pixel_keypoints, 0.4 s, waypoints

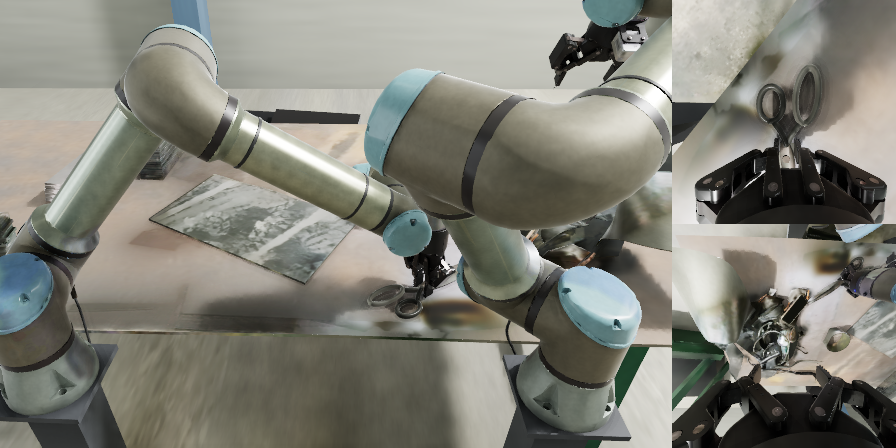R 454 -262 929, 1 46 89, -100 -1 2, 87. L 187 134 1074, 1 82 57, -61 -45 66, 25. Camera 729, 0 -83 -56

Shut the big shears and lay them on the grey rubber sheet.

R774212500774290500713289500 L591515482582581476589589491
